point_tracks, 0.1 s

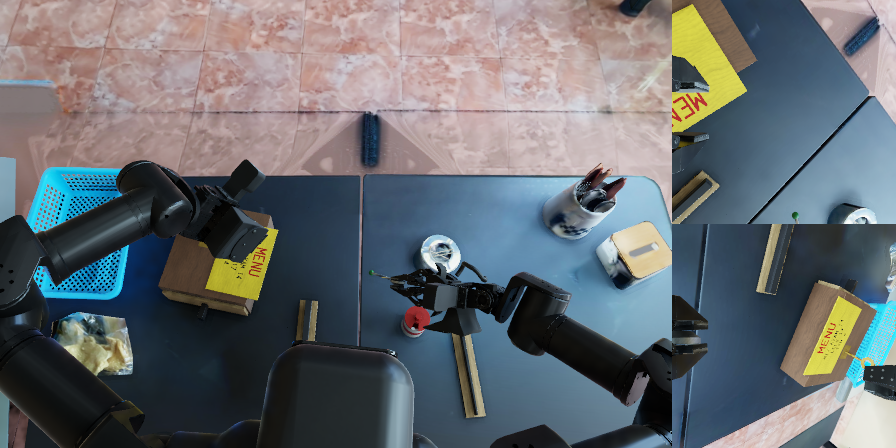R 137 129 1144, -78 -9 62, 9 -100 -2, 9. L -176 17 1138, 38 17 91, 67 63 -39, 31. Camera 1257, 1 -40 -92
0: (448.5, 292.3, 1.069)
1: (397.8, 289.5, 1.144)
2: (399.1, 276.3, 1.143)
10: (223.9, 222.7, 1.029)
11: (262.7, 239.6, 1.128)
12: (248.3, 224.6, 1.148)

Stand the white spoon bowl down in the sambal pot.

0: (450.6, 298.0, 1.075)
1: (399.9, 293.2, 1.148)
2: (400.8, 284.1, 1.148)
10: (231.3, 228.5, 1.038)
11: (271.1, 245.0, 1.134)
12: (258.2, 228.5, 1.156)
